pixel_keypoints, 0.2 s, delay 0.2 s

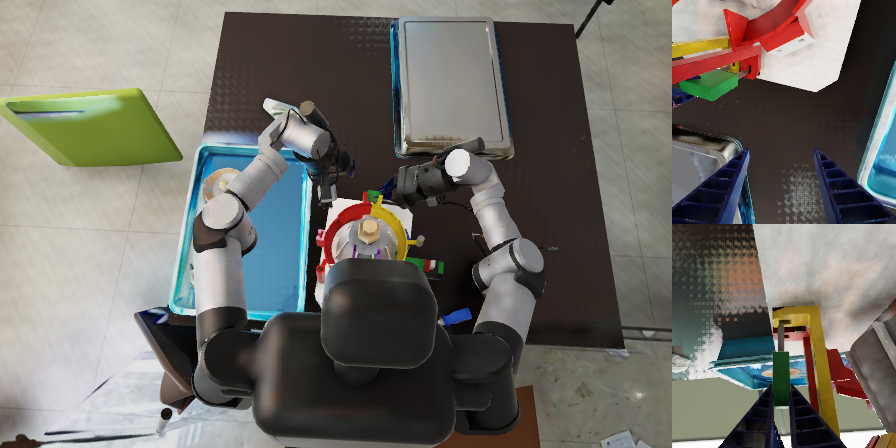R 119 -80 1298, -66 19 73, -16 91 -38, 14. L 13 -130 1287, 33 29 90, -94 10 31, 56. Camera 1341, -1 -35 -94

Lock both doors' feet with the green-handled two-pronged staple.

R575445507542457504541466508 L490403500491433501519427499
